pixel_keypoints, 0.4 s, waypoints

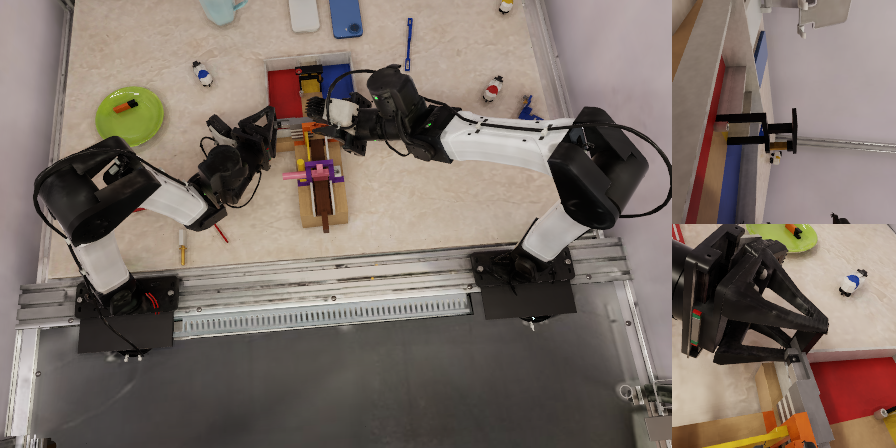R -31 -186 853, -85 -9 52, 14 -99 5, 17. L -132 -213 910, 39 -83 39, -1 -43 -90, 42. Camera 912, 0 -28 -96

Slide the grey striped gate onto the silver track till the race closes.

R540352500483367500485342500 L410413501436332508439355496
